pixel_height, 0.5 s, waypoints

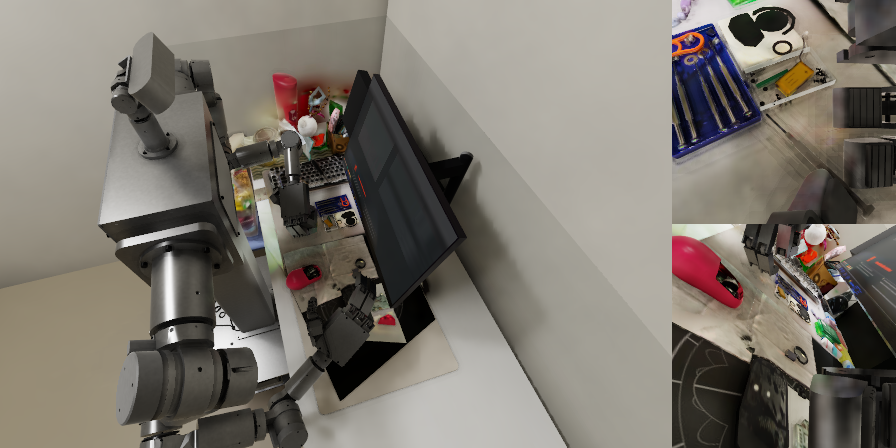R 0 829 338, -23 45 86, -95 8 -30, 110, tips -62 -34 151, -96 -159 147, -71 -179 144, -6 -90 64. L -108 945 664, 28 90 33, 46 18 -87, 5, tips -58 98 110, -55 110 109, -29 125 115, -11 105 32. Camera 973, 0 82 57, 100 0 0

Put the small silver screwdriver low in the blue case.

R337298143500500500501t500499500i500501500m500500500r500500500 L315216031499512507499t500500500i500500500m500499500r500500500
